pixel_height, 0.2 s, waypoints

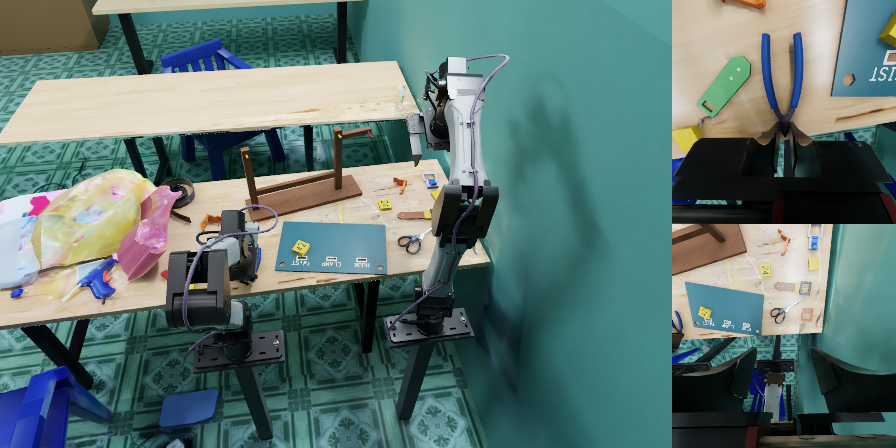R 235 657 855, -5 88 48, 99 0 11, 87. L -239 956 720, 2 87 50, 100 1 -6, 15. Camera 974, 0 72 70, 100 0 0

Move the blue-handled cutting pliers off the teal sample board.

R434159317 L248279019500500499485
